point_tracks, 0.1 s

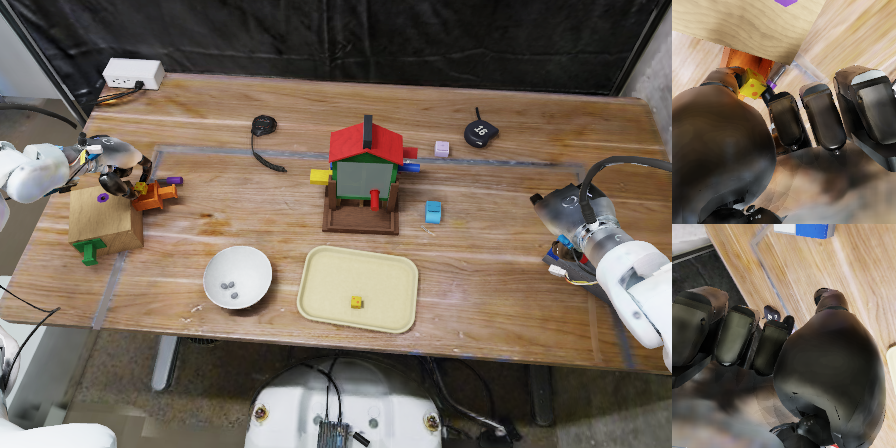R 360 11 765, 23 25 94, 11 95 -28, 36, tips 3 -135 244, 3 -180 245, 13 -139 144, 30 -147 140, 45 -146 122. L -421 -78 997, 0 51 86, 7 -86 51, 18, tips -37 145 236, -38 172 236, -17 145 149, 0 151 138, 18 158 128. Camera 900, 0 -52 -86
0: (572.7, 210.5, 0.652)
1: (550.6, 214.4, 0.773)
2: (558.7, 246.9, 0.757)
3: (0.003, -0.135, 0.244)
4: (0.003, -0.180, 0.245)
5: (0.013, -0.139, 0.144)
6: (0.030, -0.147, 0.140)
7: (0.045, -0.146, 0.122)
10: (117.4, 151.7, 0.894)
11: (142.3, 180.6, 1.007)
12: (137.3, 195.2, 0.987)
13: (-0.037, 0.145, 0.236)
14: (-0.038, 0.172, 0.236)
15: (-0.017, 0.145, 0.149)
16: (0.000, 0.151, 0.138)
17: (0.018, 0.158, 0.128)

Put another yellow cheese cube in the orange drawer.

0: (572.9, 210.4, 0.652)
1: (550.8, 214.2, 0.773)
2: (558.8, 246.8, 0.757)
4: (0.003, -0.180, 0.244)
10: (118.4, 152.5, 0.897)
11: (143.2, 181.7, 1.009)
12: (138.4, 195.7, 0.990)
13: (-0.037, 0.144, 0.236)
14: (-0.039, 0.173, 0.236)
